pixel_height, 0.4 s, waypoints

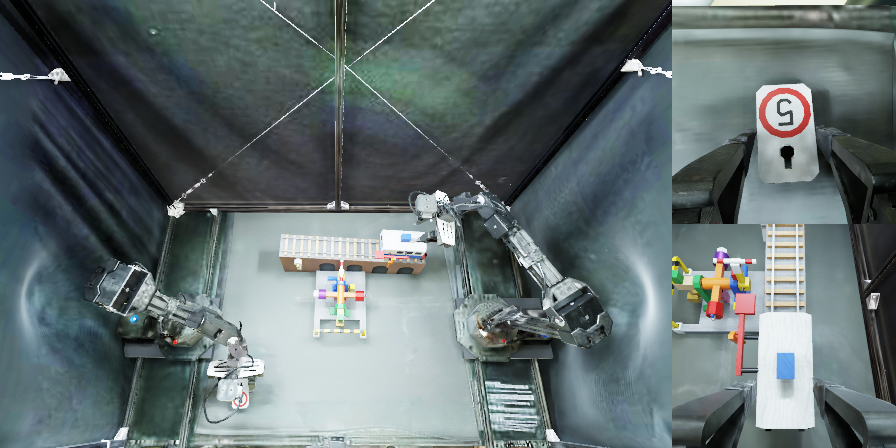R 233 960 446, -57 82 1, 2 0 100, 43. L -272 1185 44, -2 81 -59, -100 -5 -3, 45. Camera 1228, 0 90 44, 100 0 0

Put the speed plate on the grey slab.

R418231268500500500501 L262350053552508499488
